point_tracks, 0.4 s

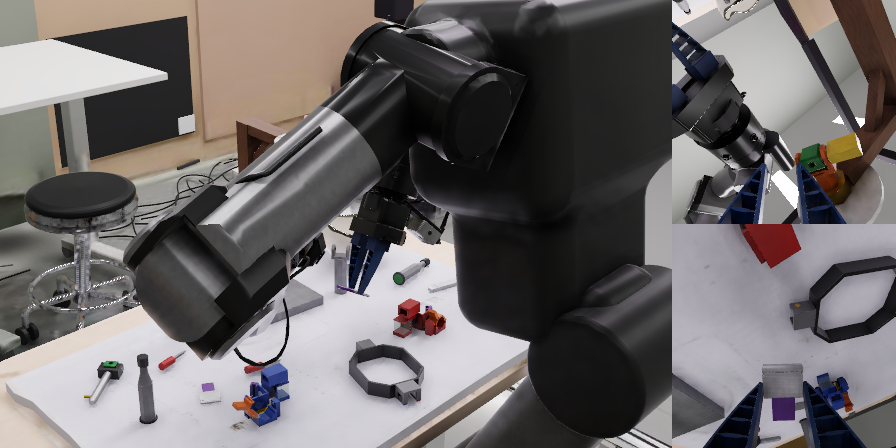R 33 95 1456, -31 95 0, 40 13 -91, 29. L -46 -26 1338, 28 -35 90, -82 -57 3, 21. Camera 768, 0 -92 -40
0: (380.2, 212.1, 1.456)
1: (350.7, 281.1, 1.479)
2: (363.6, 286.9, 1.434)
10: (277.5, 235.7, 1.230)
11: (293.2, 198.3, 1.339)
12: (316.4, 214.4, 1.337)

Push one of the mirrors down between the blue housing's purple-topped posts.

0: (376.3, 212.0, 1.442)
1: (346.0, 282.2, 1.442)
2: (351.3, 284.1, 1.424)
10: (274.3, 236.1, 1.231)
11: (292.9, 201.5, 1.341)
12: (314.1, 219.0, 1.339)
